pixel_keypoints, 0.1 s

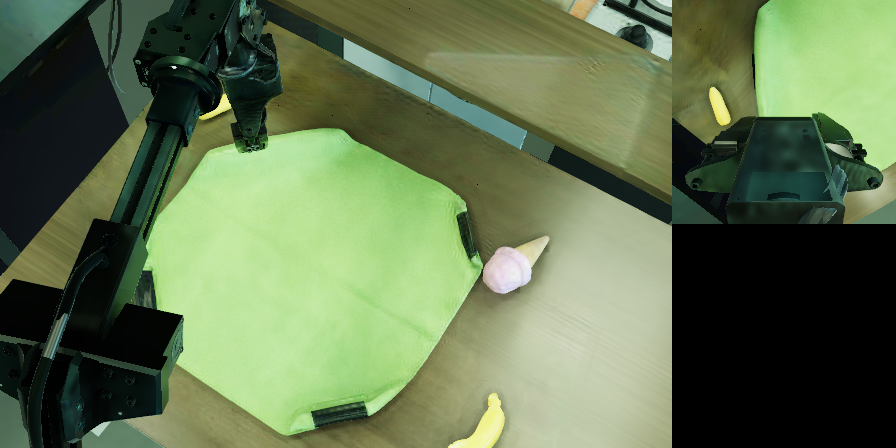R -79 -93 749, 3 38 92, 23 90 -38, 46. Camera 756, 0 -42 -91

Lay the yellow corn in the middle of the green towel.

R374202536386280529403365532
